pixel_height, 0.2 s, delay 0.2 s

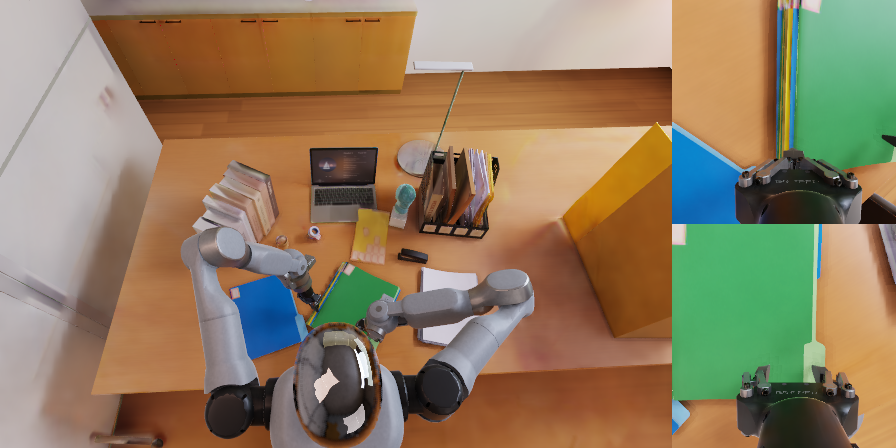R 124 1311 341, -6 100 7, 88 8 -47, 61. L -61 1316 434, 27 94 -21, 83 -34 -44, 0. Camera 1361, 1 85 53, 100 -1 0

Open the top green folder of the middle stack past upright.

R367335045500500500499 L318311038500500500500
